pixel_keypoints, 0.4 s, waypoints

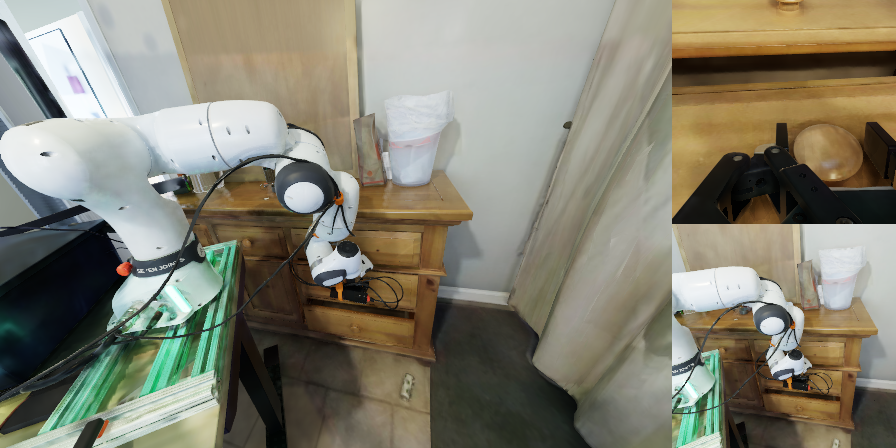R 74 298 938, 10 64 76, -97 -10 22, 56. Camera 299, -10 -88 -46

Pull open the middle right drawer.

R515583504519601509513599498
